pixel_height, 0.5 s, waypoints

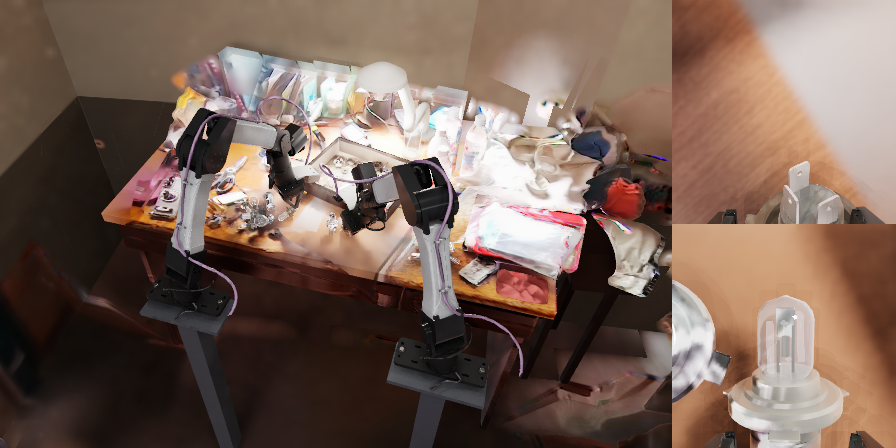R 39 1010 1068, -32 85 42, 79 0 61, 31. L -130 995 1156, 16 98 9, 52 0 -85, 32. Camera 1038, 0 68 73, 100 0 0

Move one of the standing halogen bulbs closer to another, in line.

R349229012499501500501 L293207021500501500501
